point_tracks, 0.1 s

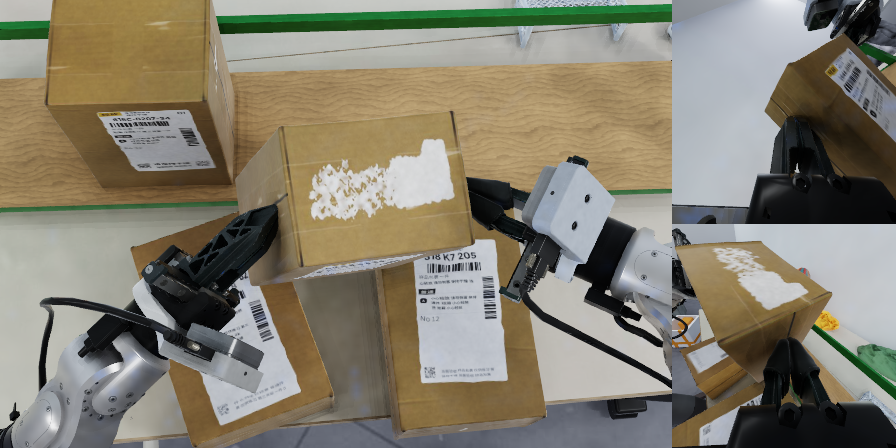R 91 -27 687, -87 -40 30, 45 -88 13, 0. L -49 -4 650, 73 -68 -8, 45 38 81, 0. Camera 912, 0 -30 -95
0: (609.2, 254.0, 0.652)
1: (450.9, 200.3, 0.686)
2: (462.5, 177.0, 0.689)
10: (148.0, 332.7, 0.659)
11: (274.6, 224.3, 0.658)
12: (260.3, 213.5, 0.642)

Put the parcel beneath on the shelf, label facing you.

0: (621.6, 200.6, 0.649)
1: (462.2, 144.8, 0.676)
2: (474.1, 121.1, 0.678)
10: (202.9, 276.1, 0.668)
11: (318.0, 161.3, 0.683)
12: (308.2, 149.4, 0.666)
